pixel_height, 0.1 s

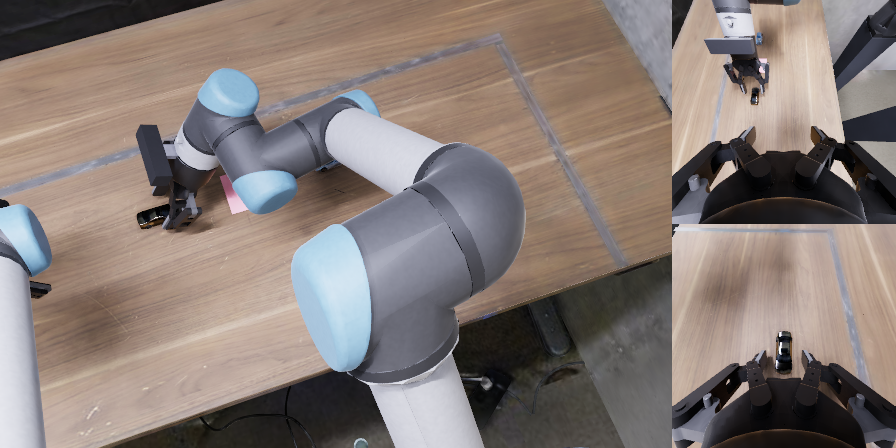R -276 1102 531, -47 86 -18, -34 0 94, 55. L -398 933 371, 47 87 16, 34 -1 -94, 85. Camera 1135, 0 91 41, 100 0 0

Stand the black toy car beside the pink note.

R166206032500500499499 L035260203500500500501
